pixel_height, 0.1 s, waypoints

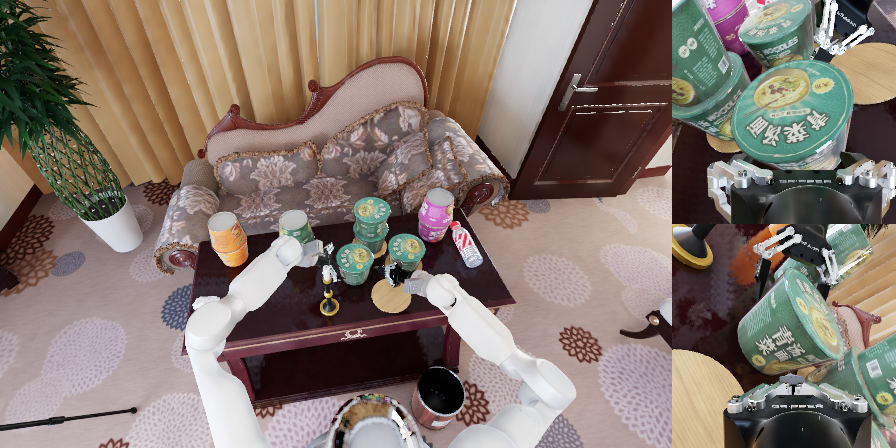R 117 1059 778, -64 45 62, 9 -76 64, 0. L 0 1058 789, 64 70 31, 9 33 -94, 102. Camera 1111, -2 72 69, 100 3 0

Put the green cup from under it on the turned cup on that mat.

R373268052500500500500 L344266053500498500499
